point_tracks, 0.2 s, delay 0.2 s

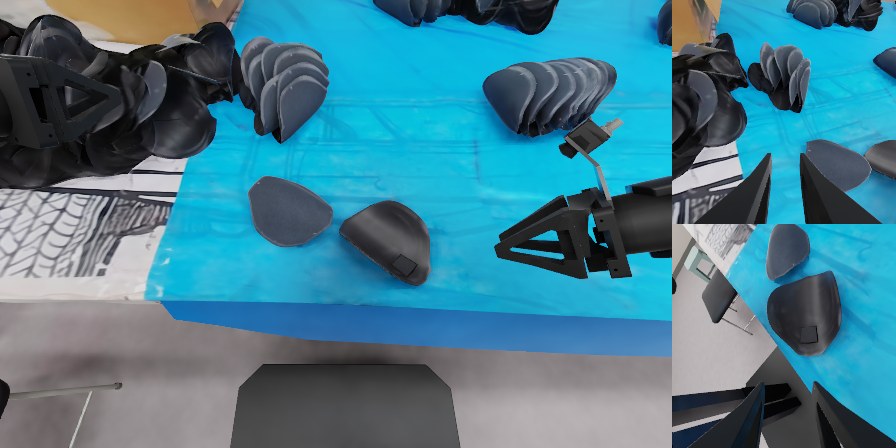R 200 23 344, -76 23 61, 55 -27 79, 38. L -250 -136 317, 37 -40 84, 93 23 -30, 22. Base. Camera 451, 0 -50 -86
0: (656.6, 218.8, 0.271)
1: (506.8, 252.6, 0.321)
2: (511.6, 236.1, 0.367)
10: (-69.9, 102.7, 0.216)
11: (114.3, 97.8, 0.311)
12: (87.0, 93.9, 0.323)
base: (0.000, 0.000, 0.000)

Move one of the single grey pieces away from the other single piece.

0: (656.4, 218.8, 0.271)
1: (506.7, 252.6, 0.321)
2: (511.4, 236.0, 0.367)
10: (-70.6, 102.4, 0.216)
11: (114.0, 97.5, 0.311)
12: (86.5, 93.6, 0.323)
base: (0.020, -0.001, 0.002)
